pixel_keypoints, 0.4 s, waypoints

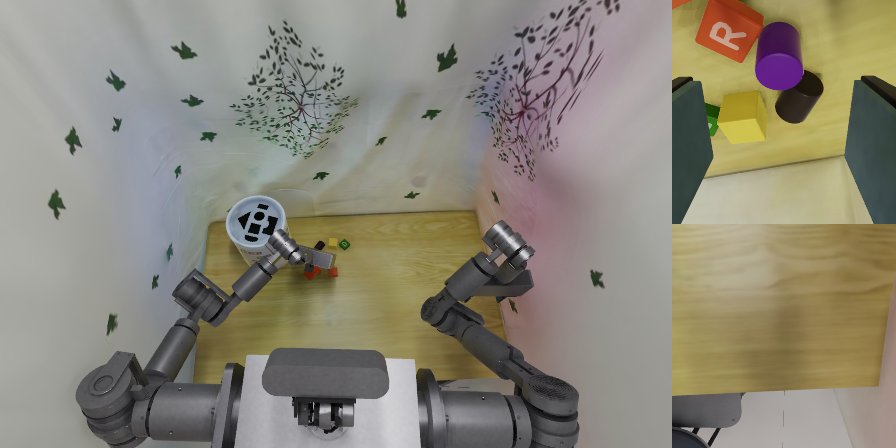R 412 203 1063, 2 48 88, 100 0 -3, 82. L -67 103 1277, 13 5 99, -96 -24 14, 46. Camera 1266, -1 -48 -88

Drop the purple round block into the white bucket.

R660586500627607500663608500 L477548551476544546491550547
